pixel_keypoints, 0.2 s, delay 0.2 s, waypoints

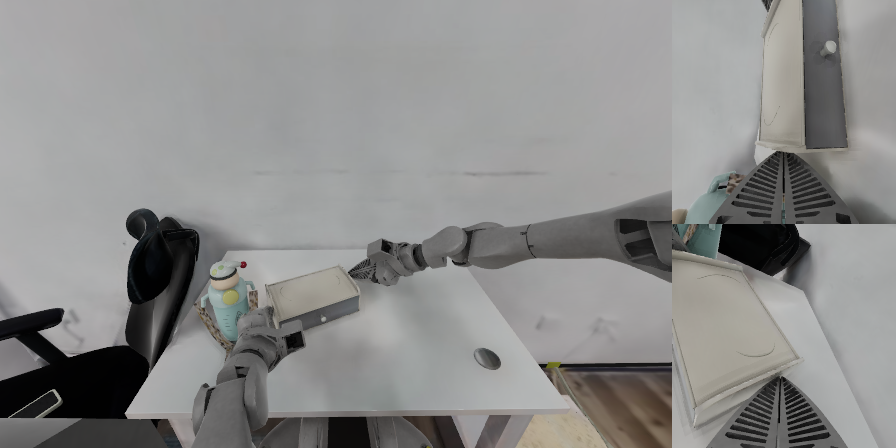R 47 156 830, -66 32 68, 17 -82 55, 0. L -175 225 697, -12 -5 99, 20 98 8, 0. Base. Camera 585, -1 -89 -46

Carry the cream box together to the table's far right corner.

R546550481515569480516560480 L422648472431624477430613477 B500500500
